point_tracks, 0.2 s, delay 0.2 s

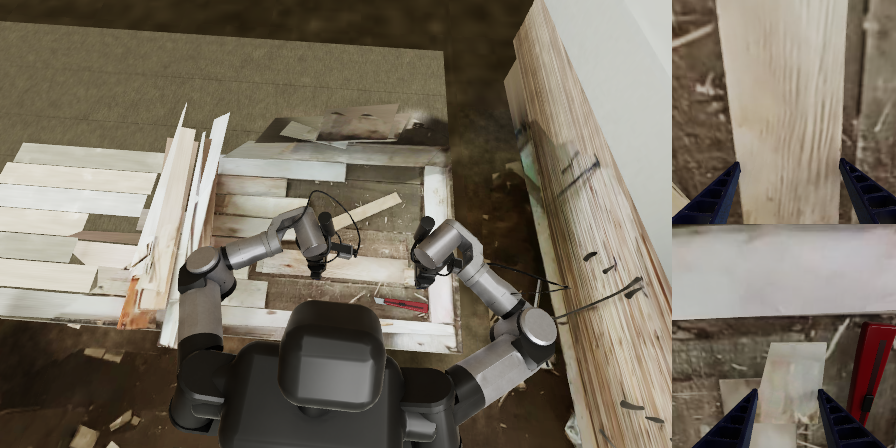R 254 165 1117, 7 42 91, -9 91 -41, 48. L -47 131 1176, 14 42 90, -8 91 -41, 79. Camera 1141, 1 -42 -91
0: (422.9, 264.5, 1.008)
1: (417.0, 266.1, 1.131)
2: (417.2, 287.2, 1.103)
10: (314.6, 251.0, 1.068)
11: (320.2, 278.3, 1.155)
12: (323.1, 249.6, 1.196)

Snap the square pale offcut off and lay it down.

0: (411.1, 272.7, 0.986)
1: (405.1, 276.0, 1.106)
2: (405.1, 292.3, 1.085)
10: (314.5, 251.0, 1.068)
11: (320.4, 275.7, 1.159)
12: (322.8, 252.1, 1.192)
